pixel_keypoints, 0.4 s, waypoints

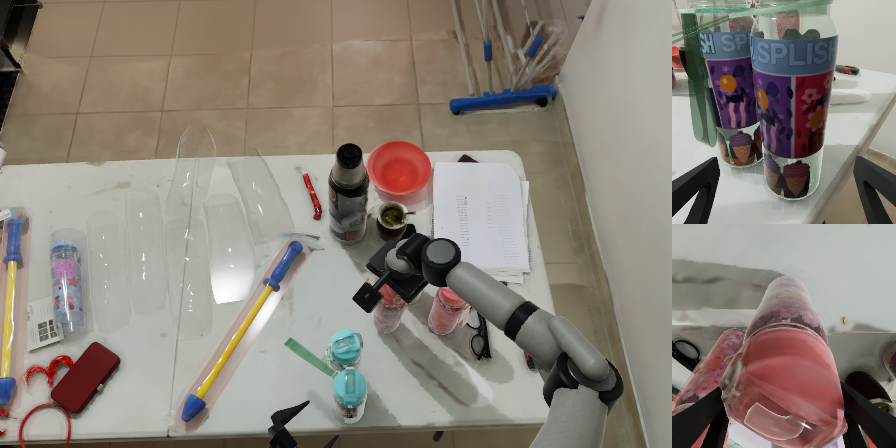R 120 123 1213, 1 47 88, -71 -61 34, 64. L -34 401 1219, 75 -55 37, 66 66 -36, 87. Camera 1354, -1 -48 -88

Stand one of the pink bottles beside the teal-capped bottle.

R530563497542618498514583495 L437853500502828499466763501
